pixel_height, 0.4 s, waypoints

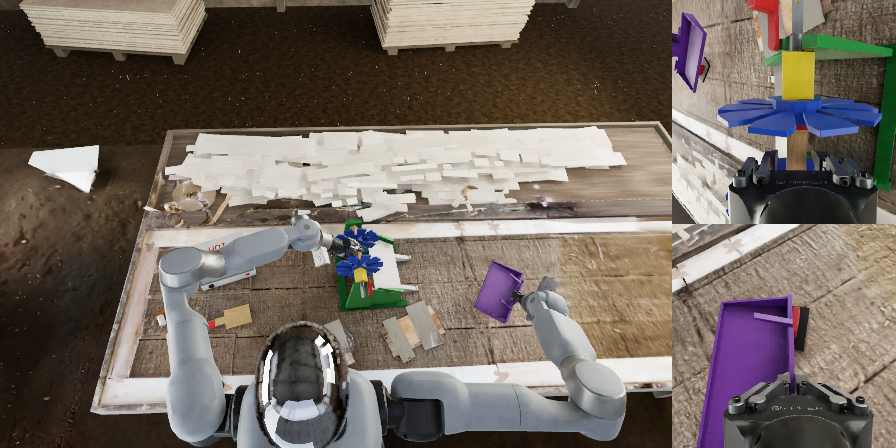R 667 1287 525, 18 88 45, 86 8 -50, 6. L 97 1202 660, 62 76 21, -76 64 -7, 42. Camera 1412, 1 84 55, 100 -2 0

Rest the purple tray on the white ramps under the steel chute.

R476279125504463508494 L358253210500500500501
